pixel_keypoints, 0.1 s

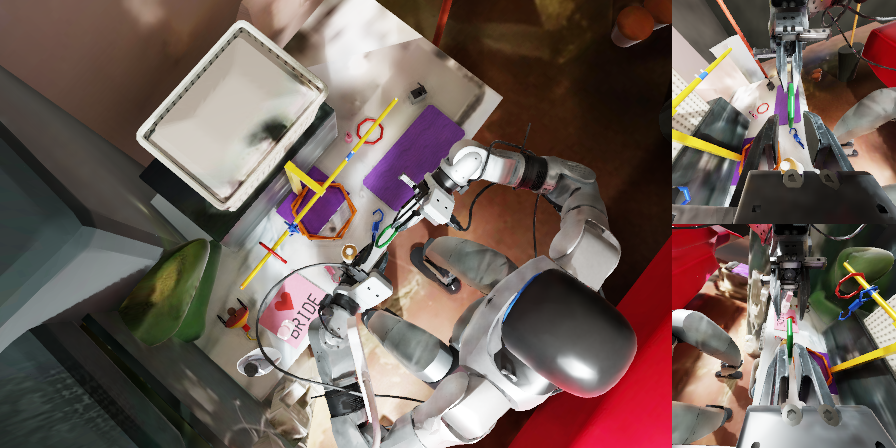R 112 4 996, -66 68 32, -75 -62 -24, 6. L 74 49 989, 50 -76 42, 73 63 26, 24. Camera 1170, 0 -14 -99

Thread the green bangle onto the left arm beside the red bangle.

R609434500565509499557498501 L511617506552549507533524505
